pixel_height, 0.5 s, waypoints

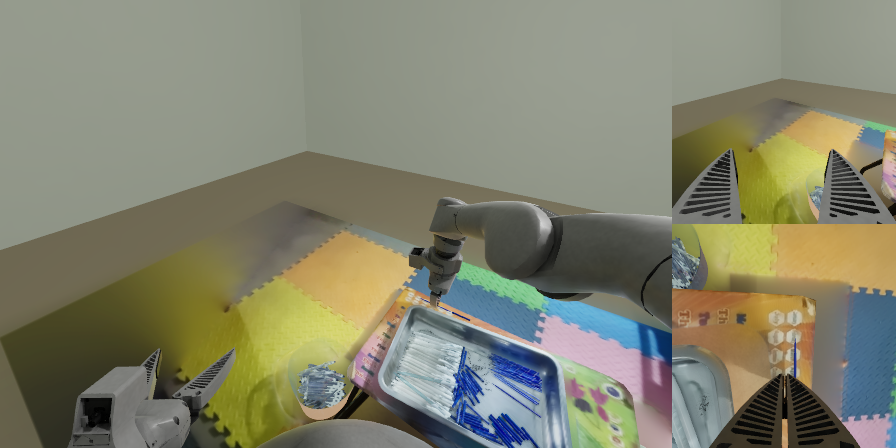R 322 653 626, 12 98 15, 57 -19 80, 2. L -247 445 300, -3 35 93, 100 1 3, 119. Base. Camera 677, 0 50 87, 100 -1 0

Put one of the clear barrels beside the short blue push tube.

R435304022500500500507 L195356232 B500500500
